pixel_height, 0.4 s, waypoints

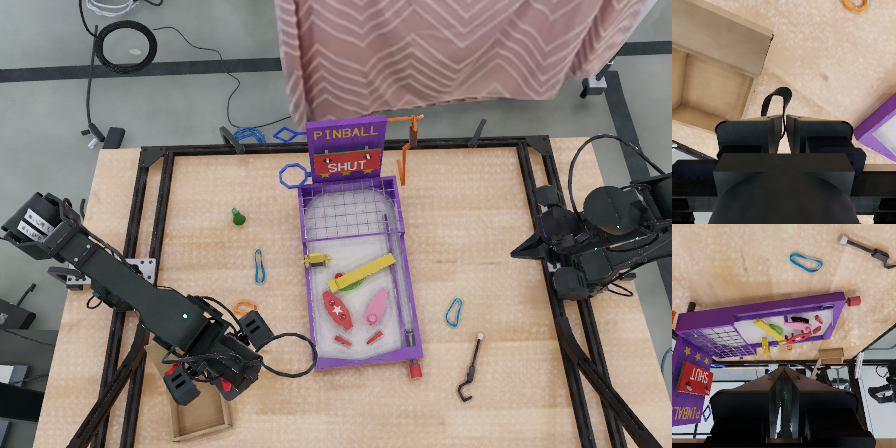R 300 777 312, -72 69 -1, 1 -1 -100, 0. L -205 897 145, 9 99 -9, 79 -2 61, 3. Camera 997, -2 90 43, 100 2 0

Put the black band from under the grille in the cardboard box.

R518254221500500500500 L201400088498542501497
